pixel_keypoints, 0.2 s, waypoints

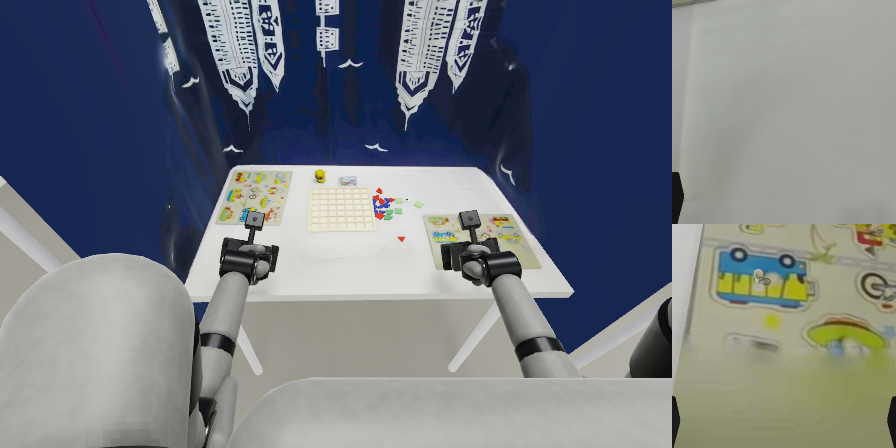R 342 72 813, 12 -6 99, 98 -14 -12, 89. L -225 76 814, -16 -3 99, 97 18 16, 89. Base. Camera 703, 0 -70 -71

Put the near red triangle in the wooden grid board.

R641551500 L411551500436547499399537501 B510502500
